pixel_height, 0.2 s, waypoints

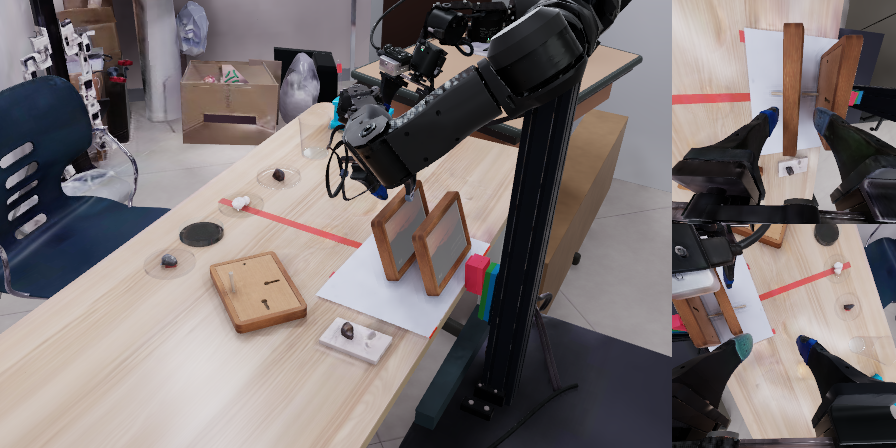R 116 592 1231, -45 84 -32, -64 -5 77, 55. L 117 664 1084, 36 92 15, 84 -25 -47, 43. Camera 794, 1 56 83, 100 -2 0

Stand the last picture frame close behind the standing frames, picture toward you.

R393122203500500500501 L389180163502496502513
